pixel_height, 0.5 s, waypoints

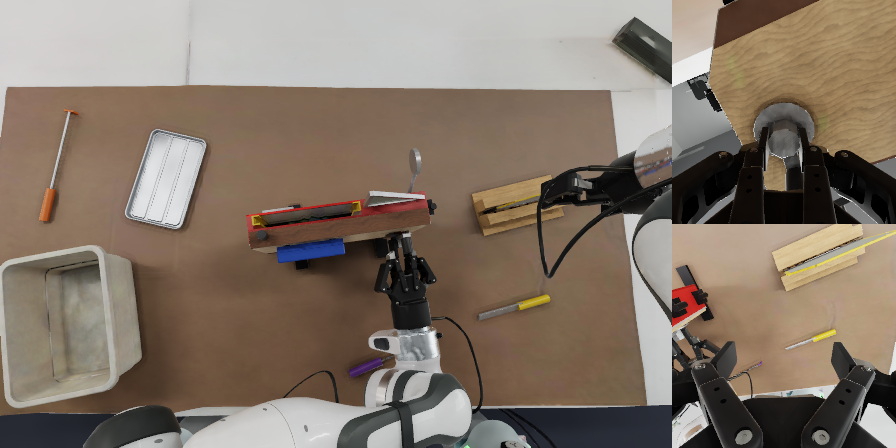R 376 527 99, 3 100 -5, 99 -4 -13, 88. L 147 713 54, -14 0 99, -92 -38 -13, 29. Camera 885, 2 99 13, 100 -3 0

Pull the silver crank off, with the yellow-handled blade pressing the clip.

L400244170485498610471
